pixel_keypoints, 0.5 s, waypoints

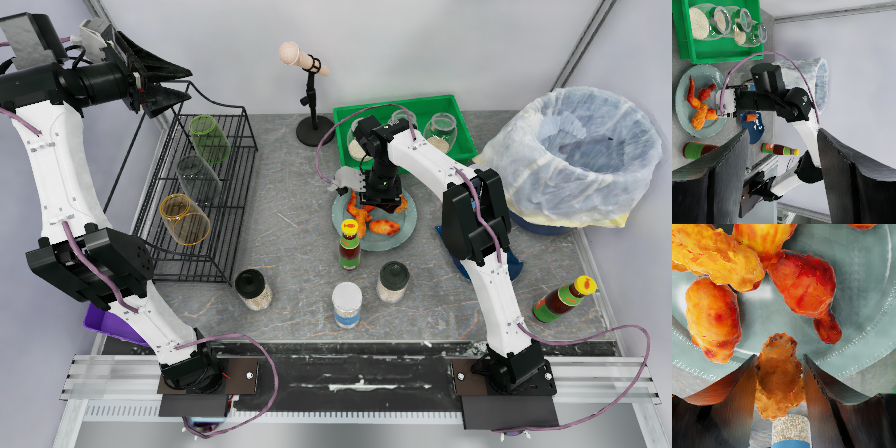R 133 -50 961, -8 51 86, -1 -86 51, 32. L -270 -245 657, 69 -43 57, 37 -47 -80, 48. Camera 860, -3 -50 -87

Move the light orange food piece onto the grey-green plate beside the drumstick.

R558432514548479522547469504 L275316500347269503346310497
